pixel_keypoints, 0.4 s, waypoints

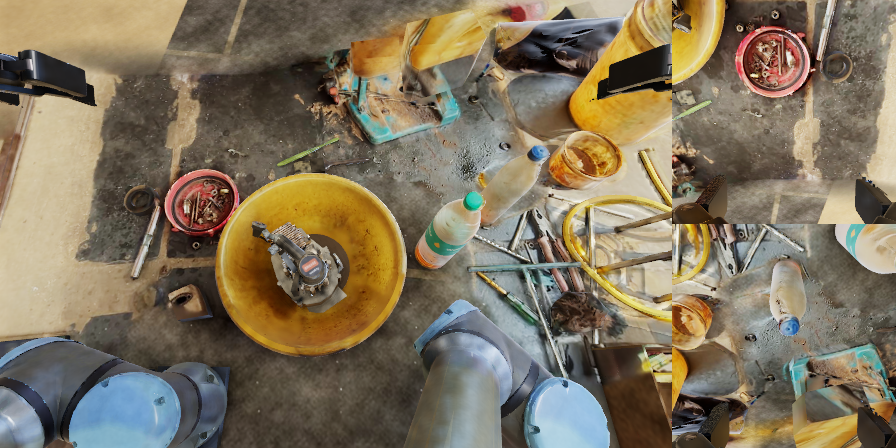R 359 -160 402, -1 -12 99, -100 3 -1, 88. L -345 -157 413, 0 -10 100, -100 1 0, 88. Camera 747, 0 -39 -92

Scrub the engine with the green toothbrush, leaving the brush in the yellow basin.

R766241682713295640661321624 L172276560217350540302334549
